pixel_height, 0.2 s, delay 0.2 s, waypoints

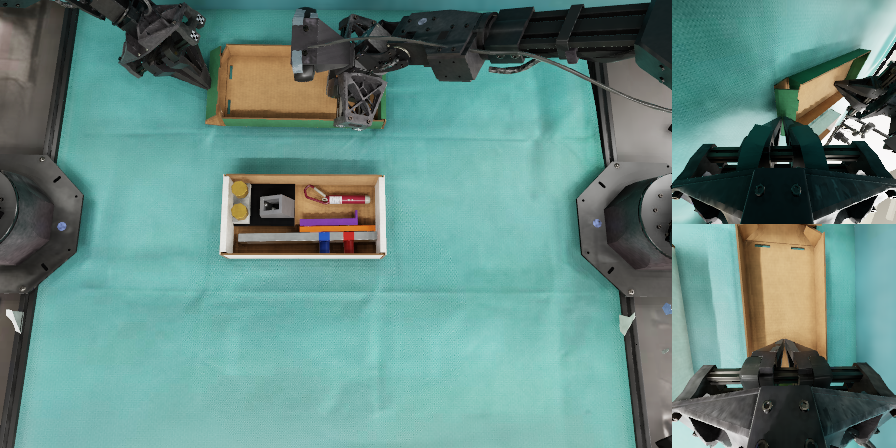R 8 667 349, -43 89 17, 5 -16 99, 0. L -193 658 364, 61 75 -24, 78 -63 0, 0. Camera 684, 2 98 20, 100 -2 0

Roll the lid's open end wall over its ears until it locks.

R336100003498499495500 L206082025498501499500
